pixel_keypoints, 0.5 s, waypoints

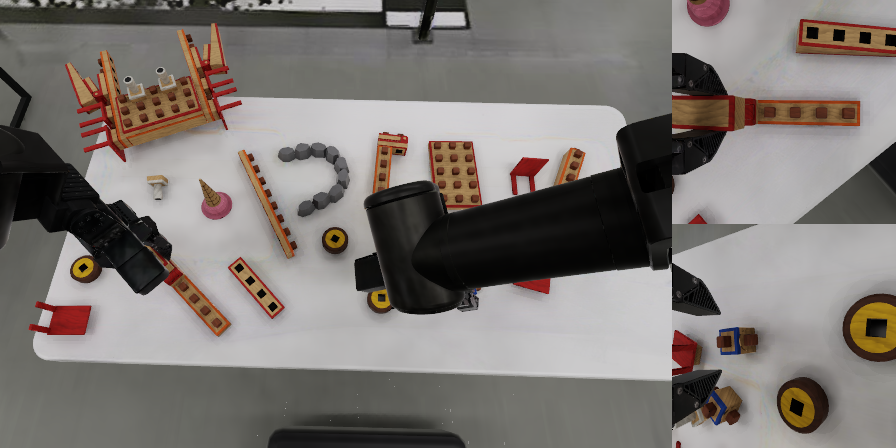R 228 102 687, 47 28 83, -8 -93 36, 55. L -320 65 693, 0 39 92, -69 67 -28, 31. Camera 740, 0 -39 -92

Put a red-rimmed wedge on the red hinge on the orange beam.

R602572521626620516617563515 L285518500315560506324549494
